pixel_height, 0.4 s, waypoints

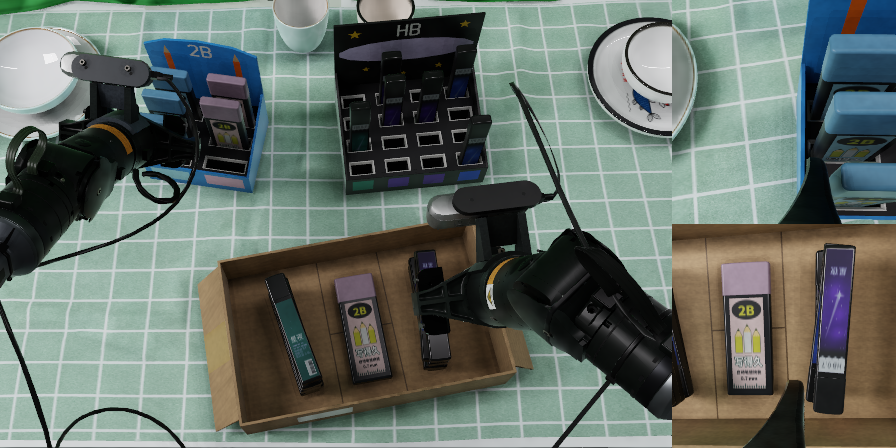R 123 690 222, -13 95 27, 98 9 16, 77. L -213 724 433, 11 74 67, 99 0 -16, 55. Camera 851, -1 92 39, 100 1 0

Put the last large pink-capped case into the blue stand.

R380299121483498497501 L141115207496503494501
